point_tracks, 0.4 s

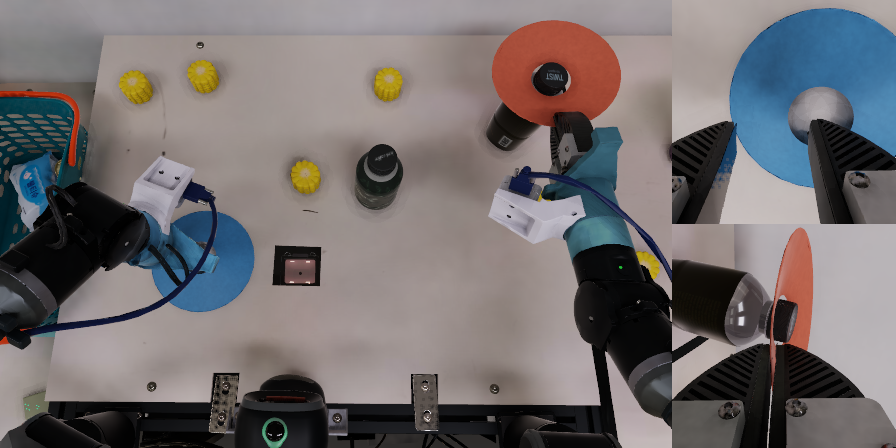R 278 -121 572, 5 -84 55, -12 -55 -83, 2. L -231 34 657, -6 13 99, 94 35 1, 45. Camera 841, -1 -27 -96
0: (587.8, 204.6, 0.507)
1: (561.4, 130.9, 0.581)
2: (566.5, 117.9, 0.563)
10: (141.2, 239.9, 0.538)
11: (192.8, 256.3, 0.657)
12: (149.4, 240.0, 0.657)

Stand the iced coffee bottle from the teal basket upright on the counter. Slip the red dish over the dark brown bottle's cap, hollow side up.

0: (580.9, 206.3, 0.514)
1: (555.0, 132.9, 0.588)
2: (559.6, 121.2, 0.572)
10: (146.6, 240.5, 0.556)
11: (195.1, 256.3, 0.676)
12: (153.4, 240.7, 0.675)
